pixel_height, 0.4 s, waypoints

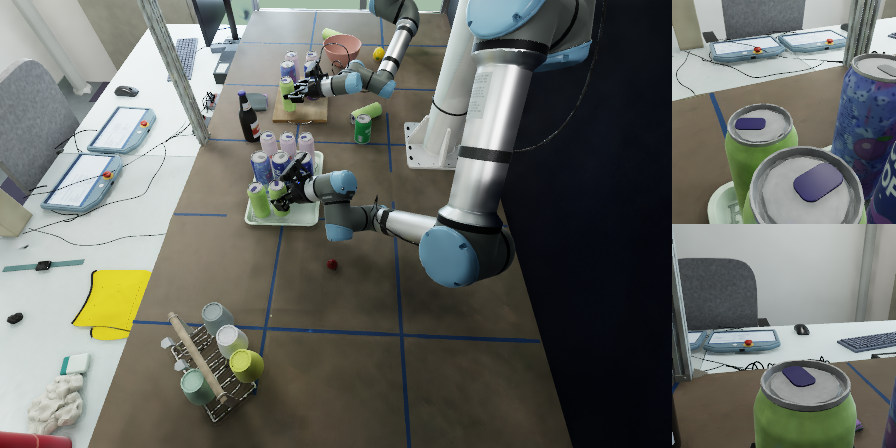R -212 891 1298, -92 31 25, 26 -1 97, 58. L -200 901 736, -71 60 36, 45 0 89, 58. Camera 1009, 0 82 57, 100 1 0

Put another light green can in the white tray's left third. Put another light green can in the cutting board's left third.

R288096101500500500460 L279199091500500500459
